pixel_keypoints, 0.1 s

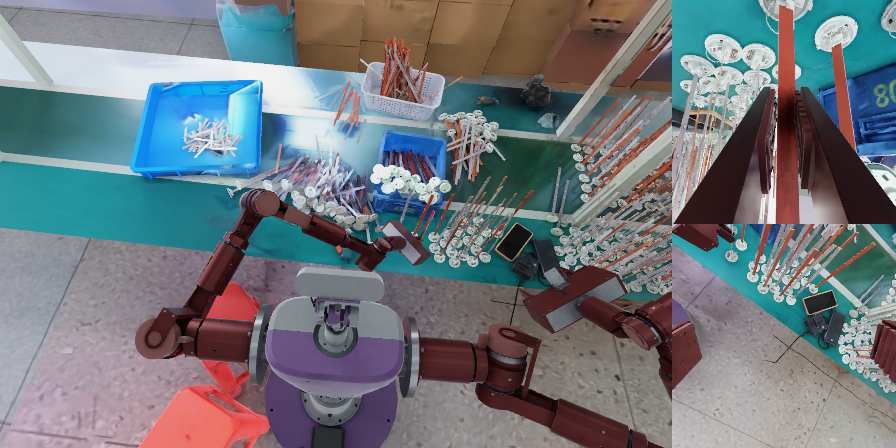R 484 137 894, 3 -12 99, 85 -52 -8, 92. L 292 60 1355, 53 0 85, -60 -70 38, 9. Camera 1329, 2 -47 -88

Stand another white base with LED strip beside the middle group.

R736611500684605500727569500 L569527501580522499584528502
